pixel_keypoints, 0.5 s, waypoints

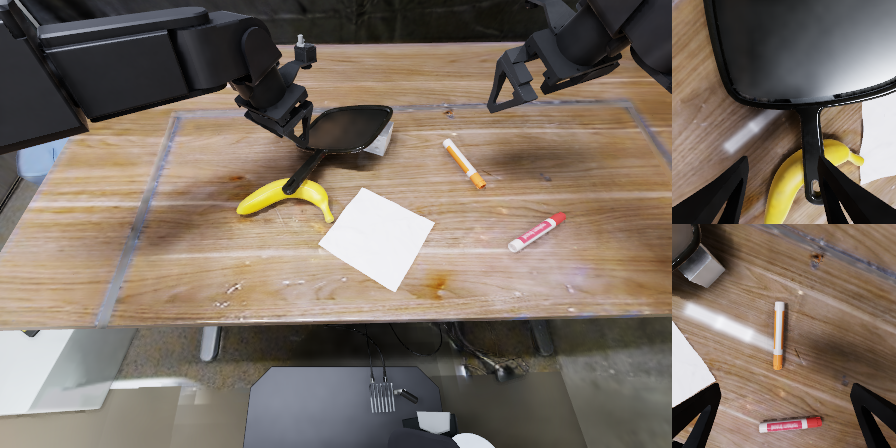R 273 -189 438, -13 23 96, 91 -36 21, 99. L -76 -153 517, 26 43 87, 77 45 -45, 53. Base. Camera 463, 0 -50 -87

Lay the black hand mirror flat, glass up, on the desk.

R766201500653325500716292500 L418282538480371492446368520 B500500500
